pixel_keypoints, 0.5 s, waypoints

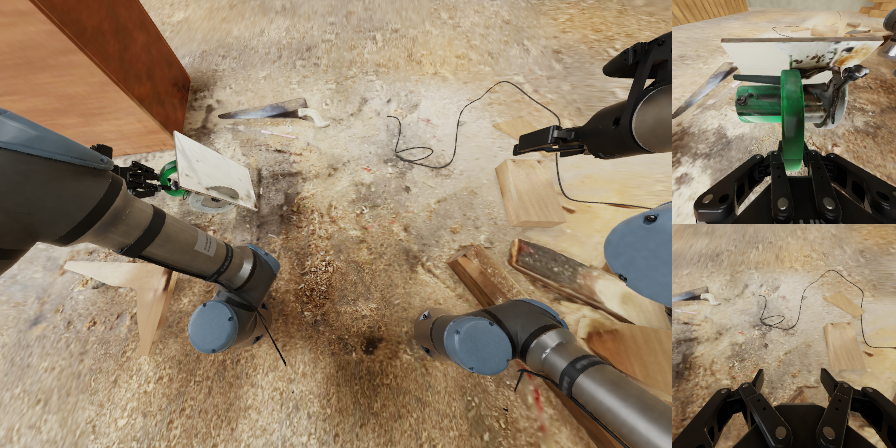R 400 -144 418, 5 -12 99, 100 6 -4, 87. L -577 -137 720, 68 2 73, 34 88 -34, 31. Camera 765, -2 -35 -93

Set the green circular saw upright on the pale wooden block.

R775363500670390500730394500 L279415445333430459332423445
